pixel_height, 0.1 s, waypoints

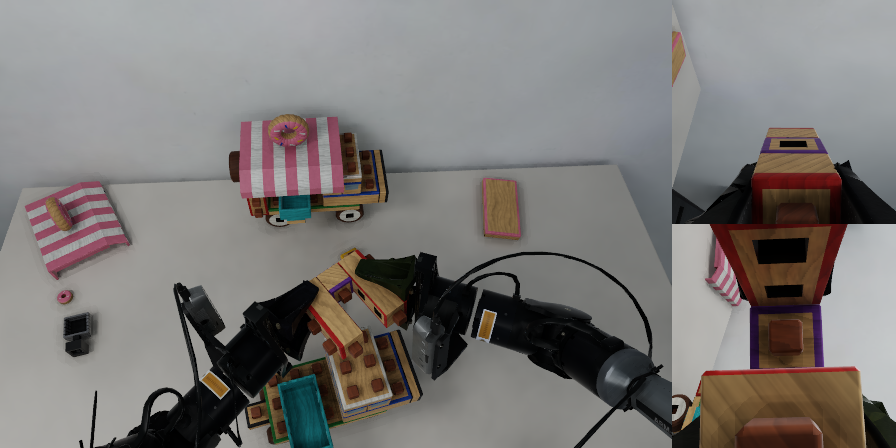R 40 561 276, -91 14 38, -10 -99 13, 41. L -33 568 254, 64 1 77, -11 -99 11, 31. Camera 800, 0 84 54, 100 0 0

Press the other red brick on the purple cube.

R391285241503501500501 L309300232500501500469
